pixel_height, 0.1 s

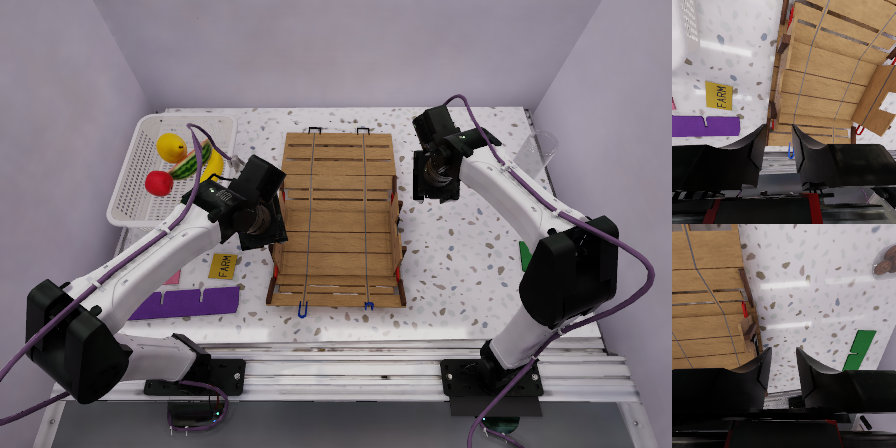R 210 708 475, 10 89 44, 99 -8 -6, 40. L -138 709 372, 4 89 45, 97 -14 18, 40. Camera 850, 0 87 50, 100 0 0

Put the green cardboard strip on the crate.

R448210143491498505501 L256246140490485507501
